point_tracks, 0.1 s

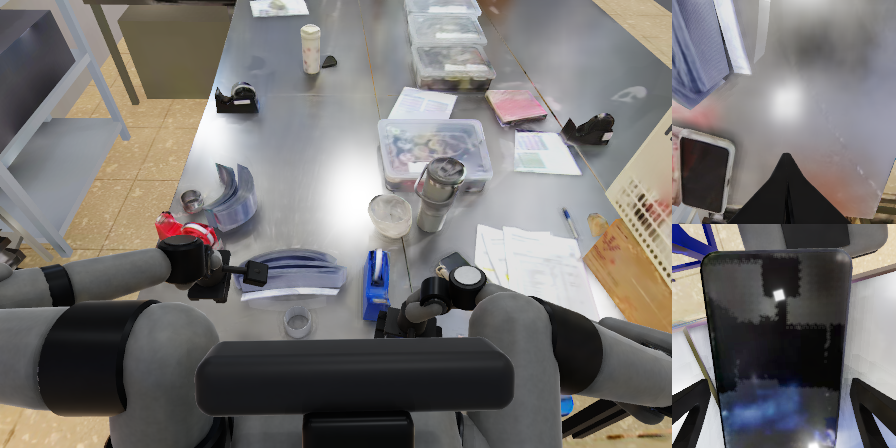R 148 273 860, -6 77 63, -97 -19 13, 89. L -245 144 822, -5 56 82, 1 83 -56, 0. Camera 851, 2 -65 -76
0: (413.9, 314.9, 0.784)
1: (428.9, 355.1, 0.853)
2: (378.9, 343.5, 0.868)
10: (206.2, 265.5, 0.724)
11: (218.0, 297.4, 0.817)
12: (219.5, 288.6, 0.828)

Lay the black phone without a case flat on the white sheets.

0: (413.7, 314.7, 0.787)
1: (428.5, 354.6, 0.856)
2: (378.8, 343.1, 0.870)
10: (202.5, 263.9, 0.729)
11: (214.9, 294.7, 0.824)
12: (216.5, 285.8, 0.835)
